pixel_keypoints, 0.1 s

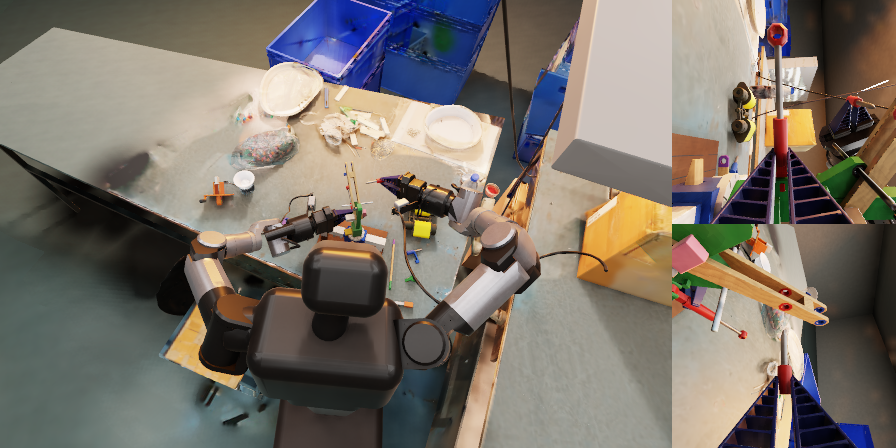R 153 -141 1196, -82 -31 48, -9 -76 -64, 13. L 57 -43 1271, 91 -35 21, 1 -49 -87, 13. Camera 1221, 1 -49 -87

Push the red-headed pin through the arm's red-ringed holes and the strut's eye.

R578451499545441495545433502 L485500500516479503516483495
